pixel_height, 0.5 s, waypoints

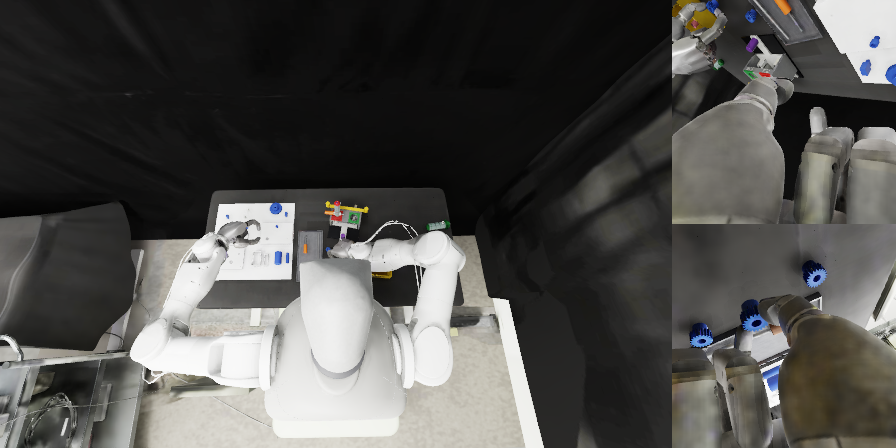R -7 1215 307, -18 97 -17, 53 -5 -85, 17, tips -38 -83 195, -37 -108 195, -19 -77 100, 0 -79 94, 19 -84 81. L -326 1070 386, 56 83 9, -14 -1 99, 29, tips -43 80 196, -41 115 197, -17 76 101, 2 78 95, 22 81 85. Camera 1268, -1 93 37, 100 1 0

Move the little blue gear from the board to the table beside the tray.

R336263030500500500483t500500500i500500500r500500500 L258234198500500500503
